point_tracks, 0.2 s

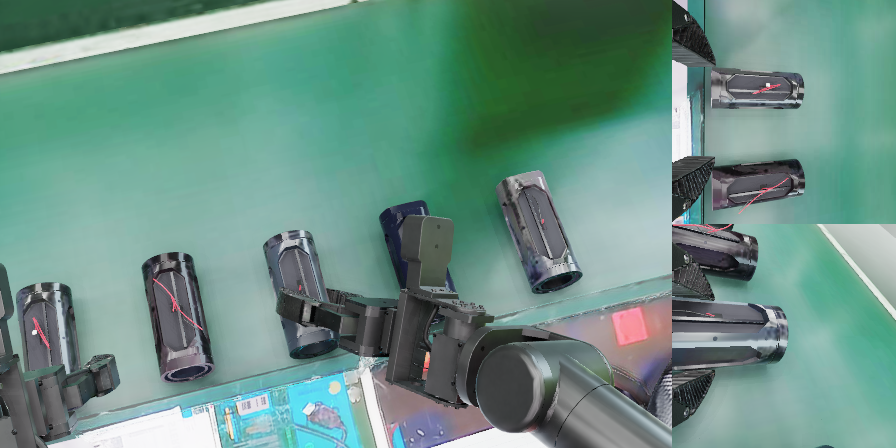R -35 90 995, -63 -15 76, 76 8 64, 63. L -278 153 825, -11 -1 99, 97 -22 10, 80. Camera 976, 0 -42 -91
0: (373.2, 323.7, 0.903)
1: (278.3, 298.7, 0.968)
2: (332.9, 300.2, 1.021)
10: (22.9, 406.7, 0.706)
11: (105.3, 366.6, 0.831)
12: (3.5, 390.7, 0.820)

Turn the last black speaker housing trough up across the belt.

0: (372.9, 324.1, 0.906)
1: (272.4, 298.9, 0.965)
2: (339.0, 301.2, 1.030)
10: (22.9, 406.7, 0.706)
11: (105.5, 366.5, 0.831)
12: (3.1, 390.8, 0.820)
